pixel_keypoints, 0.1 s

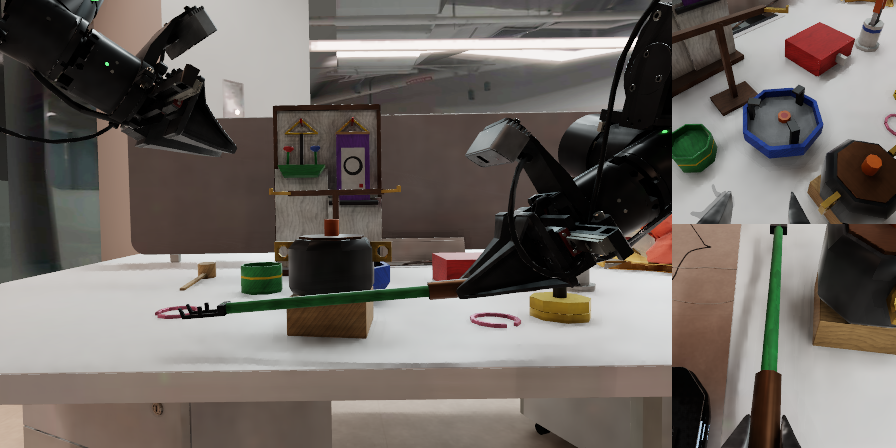R 109 48 340, -85 52 9, 9 -3 100, 14. L -125 -83 440, 65 39 65, 70 1 -71, 28. Camera 118, -2 -100 -3

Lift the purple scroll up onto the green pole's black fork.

R760516515629621523623614483 L267278500395379497370387504
